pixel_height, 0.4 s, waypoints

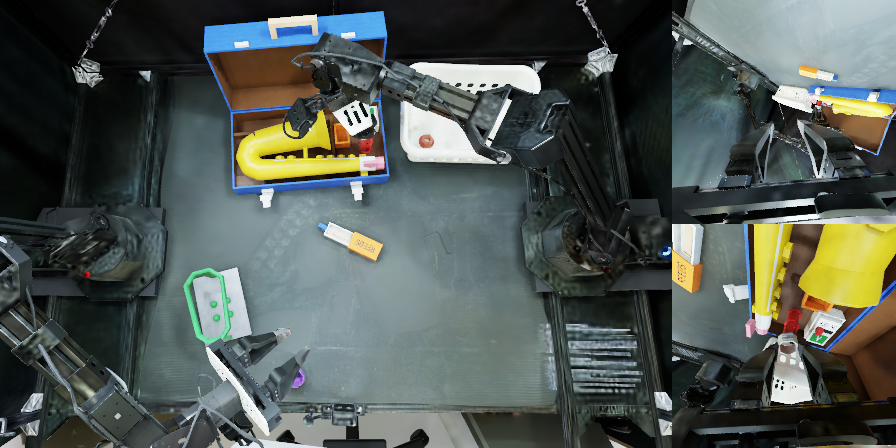R 43 761 366, 30 94 -13, -32 23 92, 27. L -78 650 -41, 71 46 53, -70 41 58, 36. Camera 860, -2 98 22, 100 2 0

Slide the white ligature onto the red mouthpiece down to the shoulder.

R366130094520500507473 L294343209500500500501
